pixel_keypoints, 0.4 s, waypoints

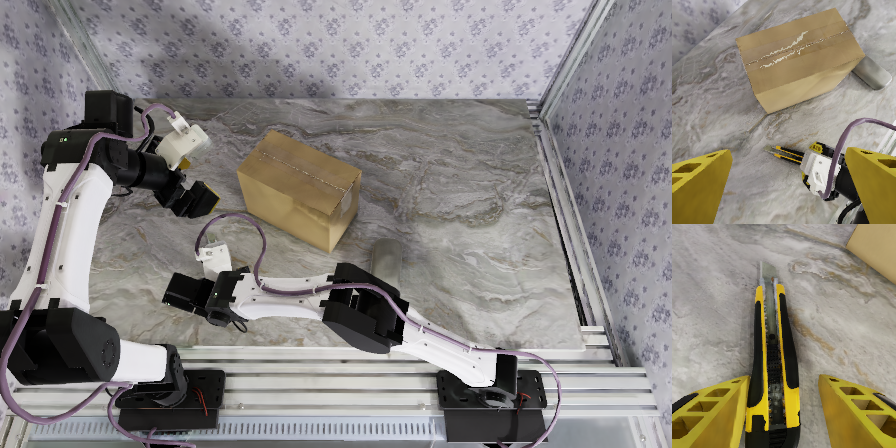R -236 121 983, -17 -17 97, 96 -27 12, 55. L -245 -76 803, 48 6 88, 65 65 -40, 92. Camera 923, 0 -51 -86

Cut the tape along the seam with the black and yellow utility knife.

R389608507377589506408576506 L306420500381467499346408501
